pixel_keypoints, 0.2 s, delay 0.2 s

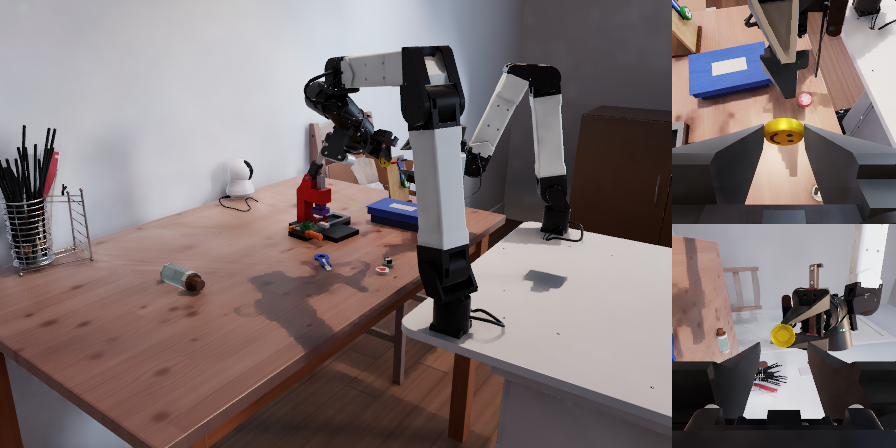R 150 -144 1290, -67 11 -73, 7 -97 -22, 44. L 102 -147 1245, 54 47 70, 67 27 -69, 29. Camera 502, 1 -94 -33

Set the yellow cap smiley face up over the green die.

R597401502567426502570379501 L502355498532409508527403492
